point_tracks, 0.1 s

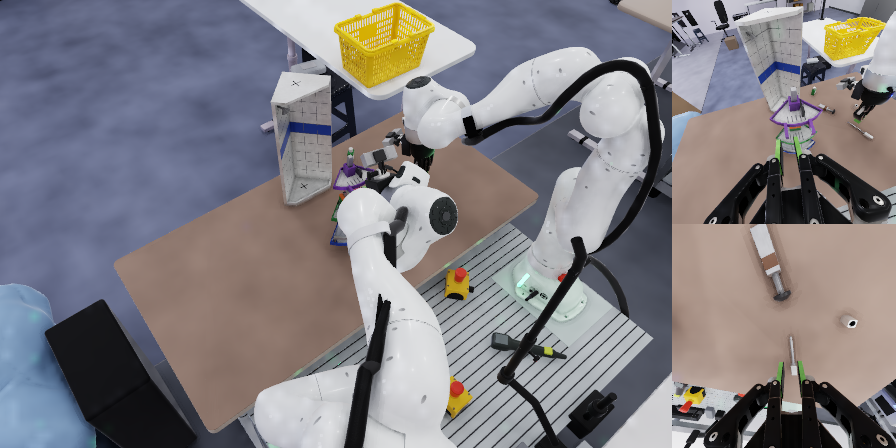R 274 -140 1517, 15 68 72, 52 -67 53, 25. L 62 -73 1169, -37 -17 91, 88 -37 29, 23. Camera 1171, 0 -63 -78
0: (422.2, 149.5, 1.431)
1: (419.7, 184.1, 1.505)
2: (425.9, 175.2, 1.529)
10: (384.5, 199.9, 1.060)
11: (369.1, 190.6, 1.175)
12: (353.7, 197.0, 1.163)

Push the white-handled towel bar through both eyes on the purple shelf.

0: (422.3, 151.8, 1.441)
1: (419.9, 186.2, 1.515)
2: (426.0, 177.2, 1.540)
10: (384.4, 199.9, 1.060)
11: (369.0, 190.6, 1.175)
12: (353.6, 197.0, 1.163)
